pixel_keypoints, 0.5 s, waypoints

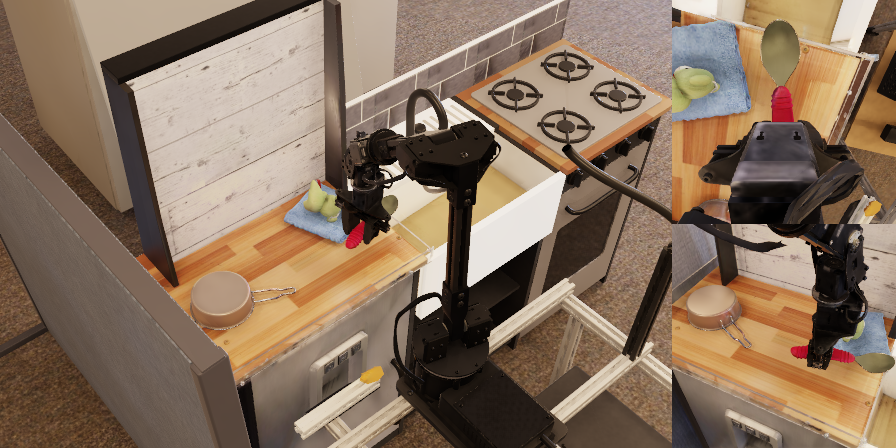R 40 9 1313, -3 71 71, 79 44 -42, 23. Camera 1134, 0 -71 -71

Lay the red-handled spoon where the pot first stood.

R508464490499545488508555495
